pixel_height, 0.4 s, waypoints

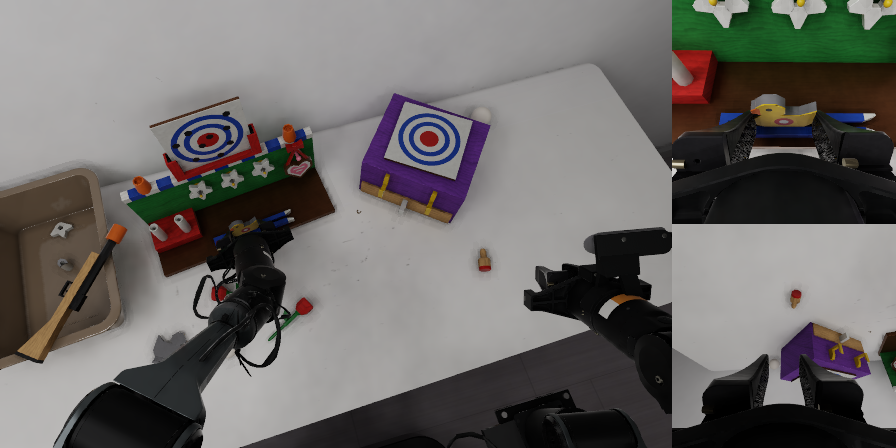R 299 568 165, -4 80 59, -100 2 -9, 30. L -162 724 288, -28 68 68, 92 -1 39, 49. Camera 767, 0 92 39, 100 0 0

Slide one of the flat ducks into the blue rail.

R555274199500500500499 L237236043500499501490
